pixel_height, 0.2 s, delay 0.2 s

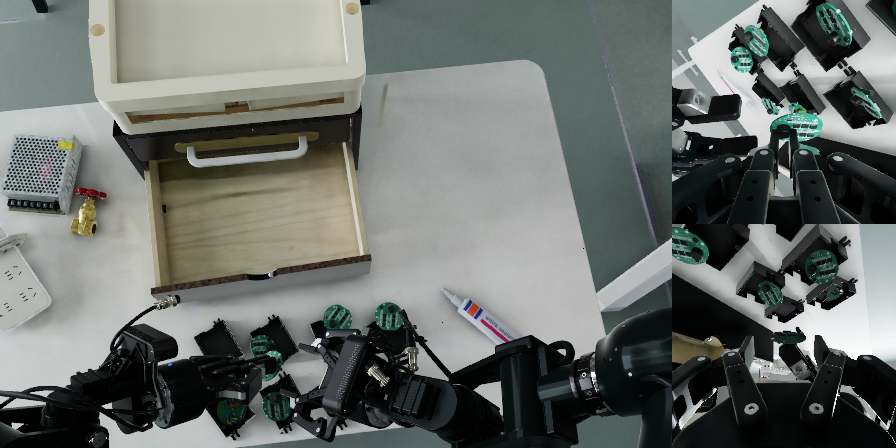R -53 918 101, -68 68 26, -37 -1 -93, 61. L -97 925 109, 73 61 31, -69 63 36, 11. Camera 1048, 0 95 32, 100 0 0

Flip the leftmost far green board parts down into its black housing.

R291371129500499500501 L268365130499496492489
